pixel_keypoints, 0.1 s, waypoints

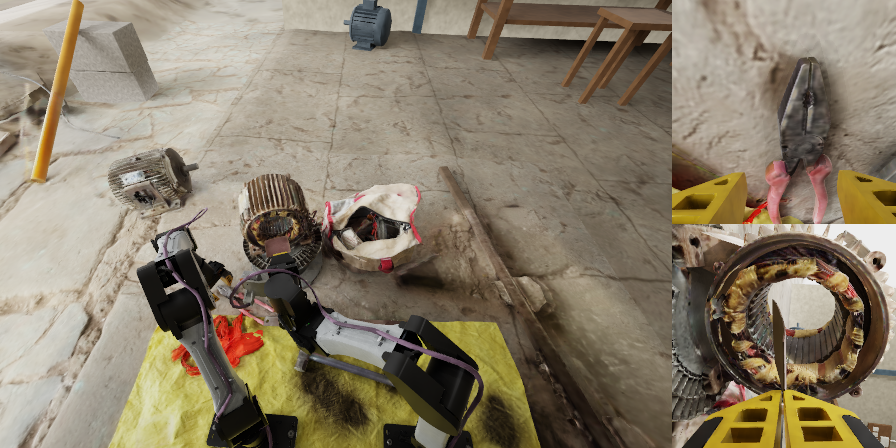R -139 84 728, -27 -62 73, -4 -75 -66, 1. L -354 205 891, 28 65 71, 49 -73 48, 46. Camera 828, 2 -66 -75

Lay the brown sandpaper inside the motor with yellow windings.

R453606500445551496445546503 L364567511394586507382610513
